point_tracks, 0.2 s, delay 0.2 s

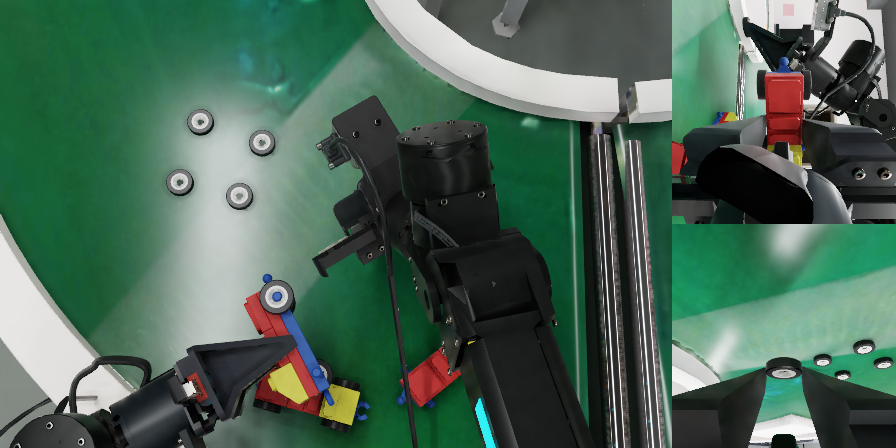R 36 -31 691, -29 -29 91, -86 50 -11, 27. L -44 101 611, 88 -46 12, 1 -24 -97, 31. Camera 750, 0 -24 -97
0: (425.7, 229.0, 0.582)
1: (396.0, 178.2, 0.694)
2: (352.9, 203.4, 0.689)
10: (150.3, 419.1, 0.596)
11: (280.4, 344.3, 0.586)
12: (284.4, 349.5, 0.636)

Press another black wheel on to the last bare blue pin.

0: (478.8, 296.8, 0.512)
1: (402.3, 244.4, 0.620)
2: (376.3, 275.3, 0.614)
10: (150.1, 419.1, 0.596)
11: (280.7, 345.0, 0.593)
12: (283.6, 348.7, 0.629)
